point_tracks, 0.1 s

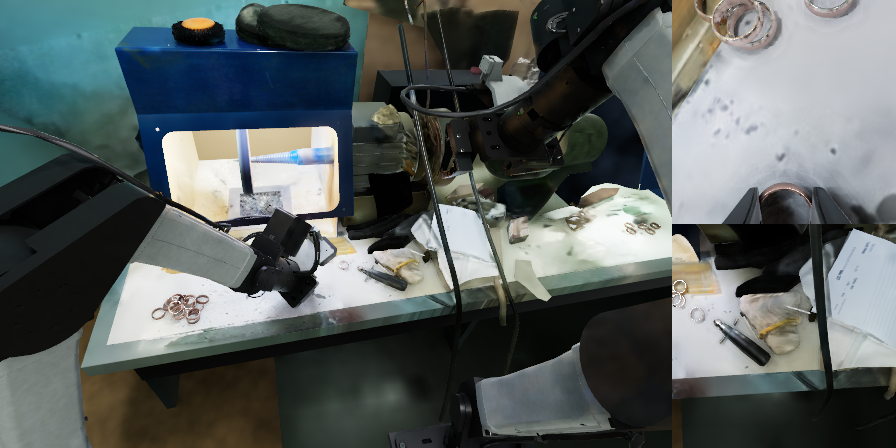R 205 -81 473, -16 32 94, 98 -5 18, 98. L -67 117 681, 26 24 94, 69 64 -35, 22. Camera 569, 8 -73 -68
0: (539.0, 116.3, 0.361)
1: (440.0, 169.0, 0.462)
2: (513.7, 167.2, 0.484)
10: (280.0, 274.5, 0.568)
11: (310.7, 287.1, 0.673)
12: (297.6, 273.1, 0.688)

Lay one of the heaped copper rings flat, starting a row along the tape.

0: (539.1, 116.2, 0.361)
1: (440.1, 168.9, 0.462)
2: (513.7, 167.1, 0.484)
10: (279.4, 270.7, 0.561)
11: (312.6, 284.7, 0.665)
12: (296.0, 267.2, 0.683)
